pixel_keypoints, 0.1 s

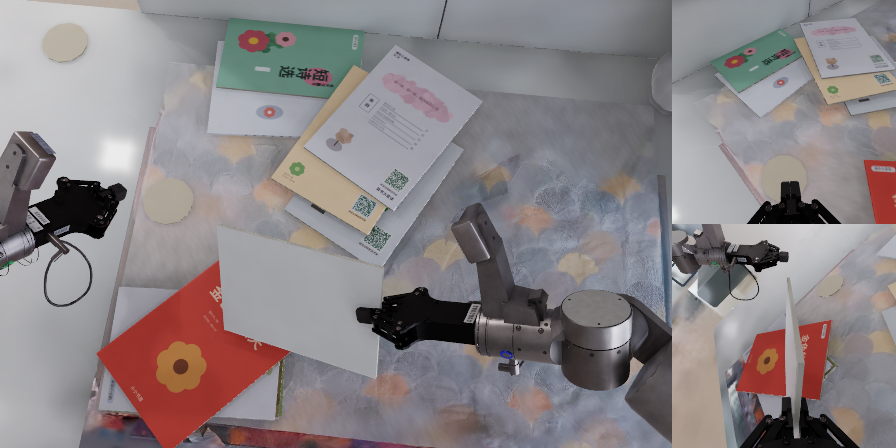R 35 105 809, -89 -4 45, 42 -43 80, 5. L -286 -42 895, 59 -37 72, 71 66 -25, 0. Camera 962, 0 -34 -94

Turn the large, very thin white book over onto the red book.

R578647521478647513485640511 L156498490246455492237440492
